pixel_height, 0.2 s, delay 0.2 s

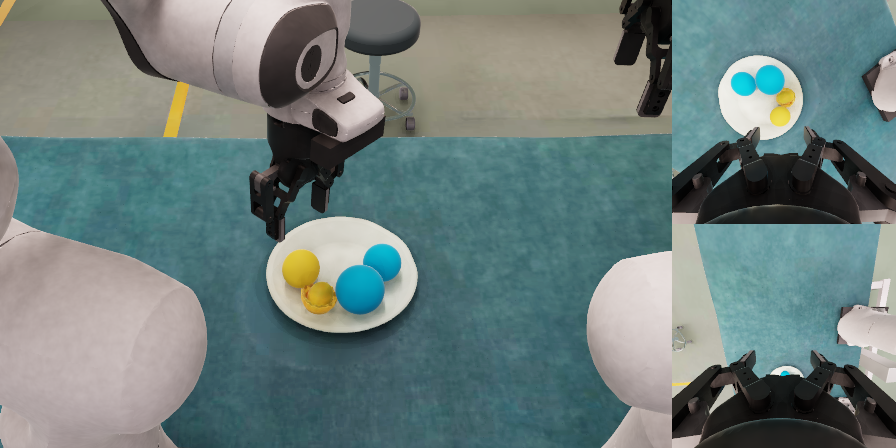R 304 398 571, -1 100 -2, -4 -2 -100, 85. L -45 588 566, -6 99 -12, -64 -13 -75, 68. Camera 705, 0 73 69, 100 0 0

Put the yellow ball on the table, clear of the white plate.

L305223105499504500500
